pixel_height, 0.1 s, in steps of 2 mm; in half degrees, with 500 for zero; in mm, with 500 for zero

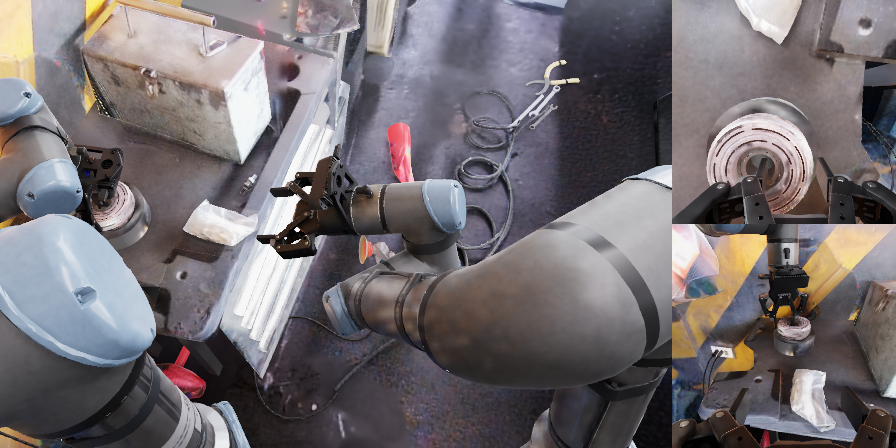R -104 739 414, -90 40 16, 18 0 98, 88. L -427 832 463, 0 100 0, -1 0 -100, 52. Camera 1805, 2 88 48, 100 -2 0

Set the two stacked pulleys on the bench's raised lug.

R265216533500500500500 L090205506500500500499
